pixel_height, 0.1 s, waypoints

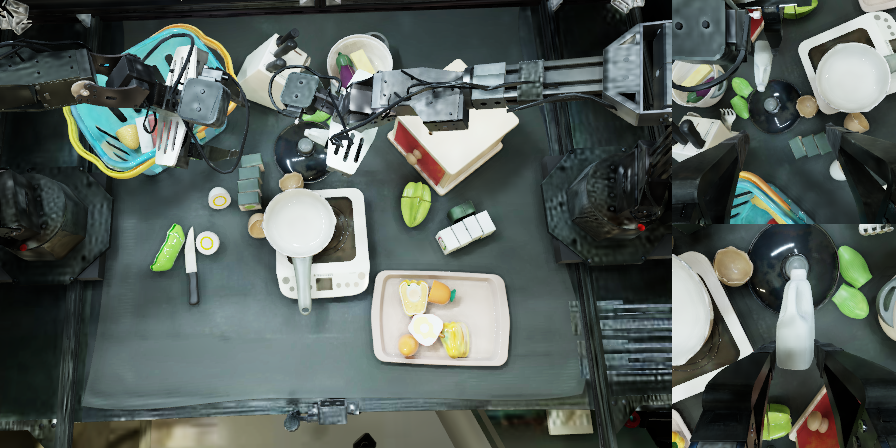R 3 813 354, -27 95 15, 31 -6 95, 27. L -141 708 327, 65 76 6, -18 23 -95, 61. Camera 935, 0 97 26, 100 0 0

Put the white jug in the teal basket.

R343143158490482528473 L269128260481485480501
